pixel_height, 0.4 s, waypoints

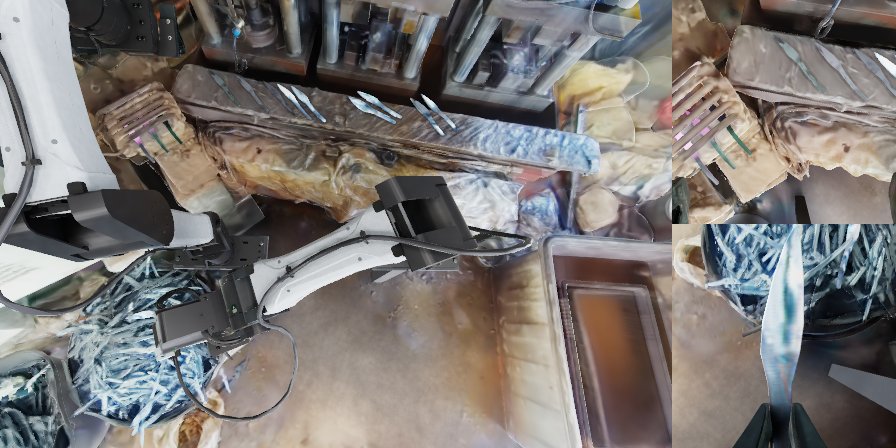R -203 611 -29, -45 87 -20, -37 2 93, 11. L -282 385 408, -2 87 50, 100 1 1, 98. Camera 1216, 5 96 29, 100 -5 0

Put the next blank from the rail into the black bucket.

R151345518498509517489 L147045831
